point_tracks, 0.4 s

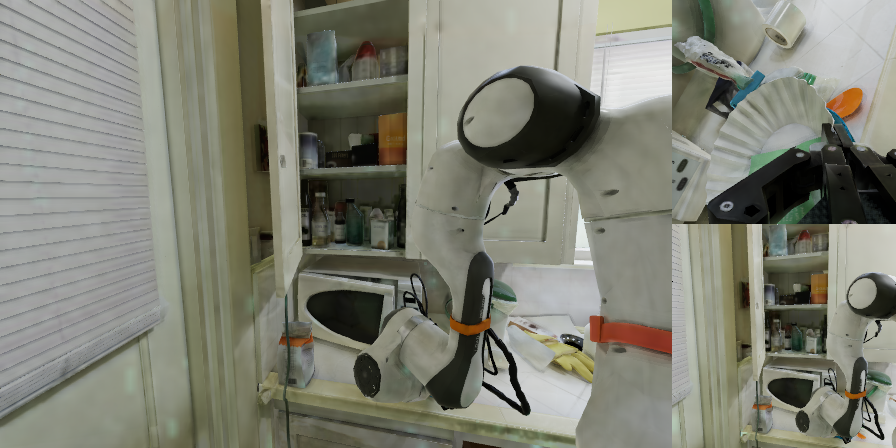R 293 405 638, 70 40 60, 23 67 -71, 3. Camera 550, -1 -99 -11
0: (425.9, 377.3, 0.566)
1: (445.2, 373.3, 0.646)
2: (450.1, 383.1, 0.630)

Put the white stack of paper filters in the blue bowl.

0: (428.3, 376.6, 0.566)
1: (448.4, 371.5, 0.645)
2: (452.7, 379.9, 0.631)
